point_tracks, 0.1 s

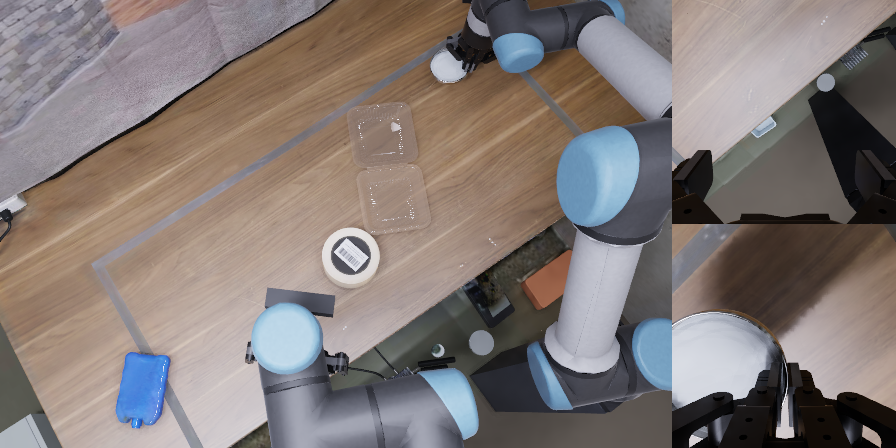R 290 -346 1320, 0 30 96, 99 11 -4, 4. L -56 211 922, -1 32 95, 99 11 -3, 85. Camera 1252, 0 -29 -96
0: (482.3, 30.9, 1.206)
1: (464.2, 63.4, 1.321)
2: (475.4, 64.6, 1.320)
10: (294.6, 354.2, 0.809)
11: (333.3, 367.7, 0.921)
12: (264.5, 359.3, 0.924)

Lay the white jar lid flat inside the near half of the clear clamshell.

0: (477.1, 36.3, 1.200)
1: (460.3, 68.5, 1.315)
2: (469.7, 69.6, 1.314)
10: (294.6, 354.3, 0.809)
11: (333.3, 367.7, 0.921)
12: (264.5, 359.4, 0.924)
